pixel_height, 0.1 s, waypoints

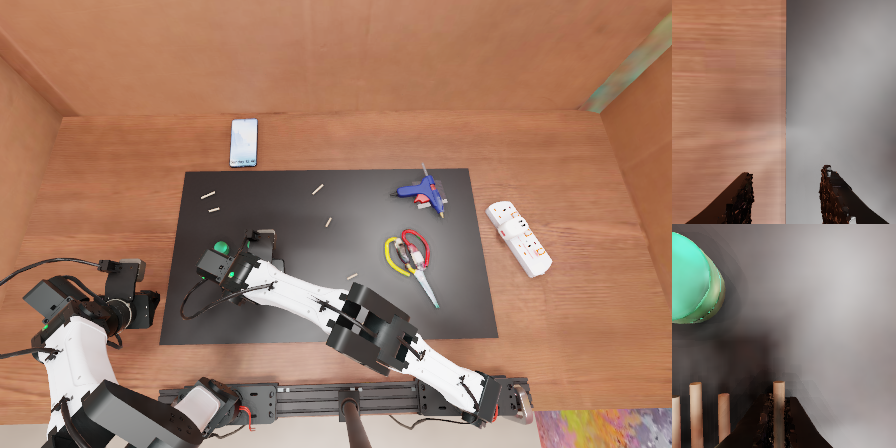R -150 835 205, 5 92 38, 100 -6 2, 4. L -393 764 122, -1 91 41, 100 0 2, 30. Camera 853, 1 93 36, 100 -1 0

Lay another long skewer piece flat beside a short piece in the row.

R262269027503500505496 L147299088500500500501
